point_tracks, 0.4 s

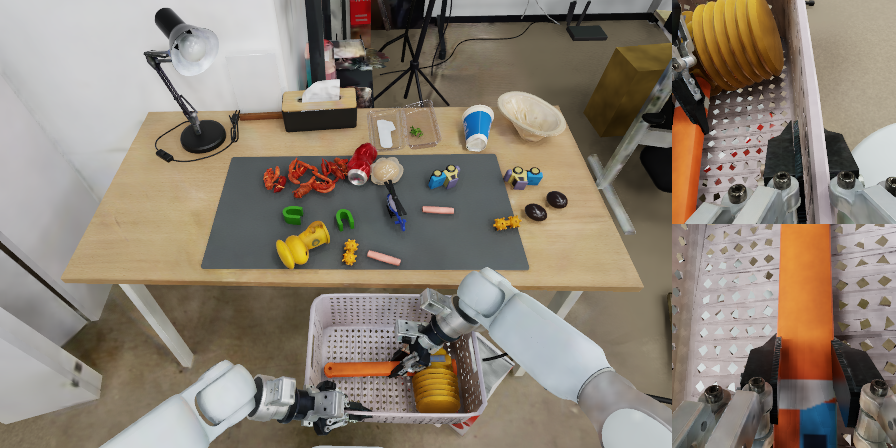R 128 333 948, -53 67 52, 6 -58 81, 27. L 64 377 823, 85 31 43, -4 84 -54, 3. Camera 863, -5 -62 -78
0: (425.6, 341.8, 0.886)
1: (392.5, 378.3, 0.929)
2: (391.5, 360.7, 0.967)
10: (315.9, 406.5, 0.772)
11: (368.4, 420.4, 0.817)
12: (368.4, 407.5, 0.829)

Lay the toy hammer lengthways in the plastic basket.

0: (425.2, 341.8, 0.889)
1: (392.5, 382.2, 0.923)
2: (390.9, 357.6, 0.977)
10: (315.9, 406.8, 0.772)
11: (368.4, 419.7, 0.818)
12: (368.4, 408.8, 0.828)
